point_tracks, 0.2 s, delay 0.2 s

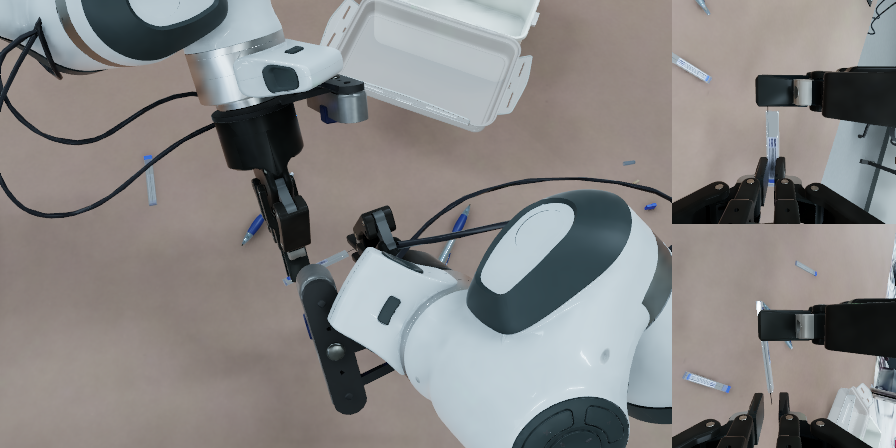R 28 25 689, -29 -28 91, -24 -90 -36, 17. L -39 42 675, 23 91 36, 30 28 -91, 10. Camera 799, 1 -43 -90
0: (409.7, 292.3, 0.580)
1: (367.2, 264.0, 0.696)
2: (359.2, 232.0, 0.683)
10: (265.1, 152.3, 0.632)
11: (300.7, 271.2, 0.661)
12: (293.3, 261.0, 0.688)

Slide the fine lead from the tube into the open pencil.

0: (409.9, 292.5, 0.580)
1: (365.7, 257.1, 0.693)
2: (361.2, 239.4, 0.686)
10: (265.2, 152.1, 0.632)
11: (300.7, 270.8, 0.662)
12: (293.6, 261.1, 0.688)
